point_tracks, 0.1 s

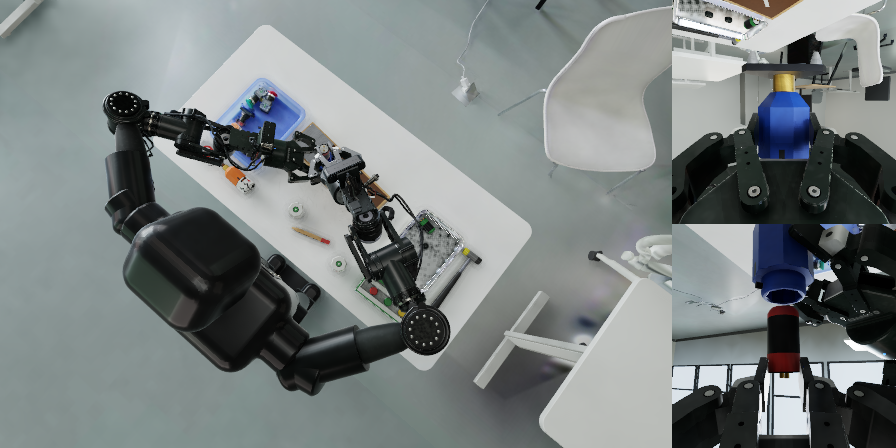R -28 -182 989, -35 -69 63, -92 39 -7, 25. L -31 -165 1095, 94 14 32, 8 -98 18, 50. Camera 1316, 0 -18 -98
0: (342.1, 180.3, 0.914)
1: (333.1, 146.2, 0.991)
2: (316.0, 153.2, 0.988)
10: (281.2, 154.6, 1.056)
11: (325.7, 151.1, 1.101)
12: (323.4, 175.6, 1.089)

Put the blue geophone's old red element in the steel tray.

0: (346.5, 183.5, 0.912)
1: (333.6, 150.7, 0.989)
2: (326.0, 153.6, 0.988)
10: (281.3, 154.6, 1.056)
11: (325.1, 158.4, 1.098)
12: (324.1, 168.1, 1.093)
